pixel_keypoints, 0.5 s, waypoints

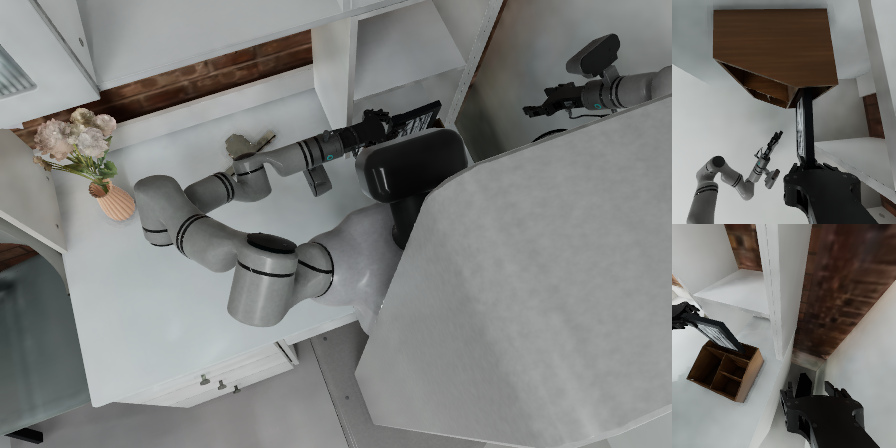R 438 -263 1143, -37 -13 92, 75 -62 21, 64. L 127 -209 1103, 91 -35 23, -40 -88 25, 14. Camera 1203, 0 -34 -94

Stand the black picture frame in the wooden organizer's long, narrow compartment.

L508390540556358536561370539
